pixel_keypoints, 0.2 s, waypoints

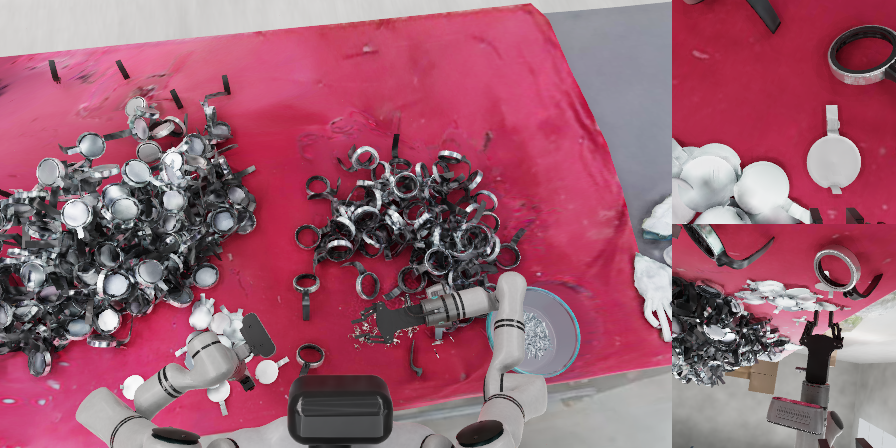R 50 218 1117, -97 23 0, 22 95 -22, 26. L -210 350 1248, 5 37 93, 54 77 -34, 26. Camera 1340, 1 -42 -91

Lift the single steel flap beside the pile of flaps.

R579636500521637500526674499 L406715508423739506411710508
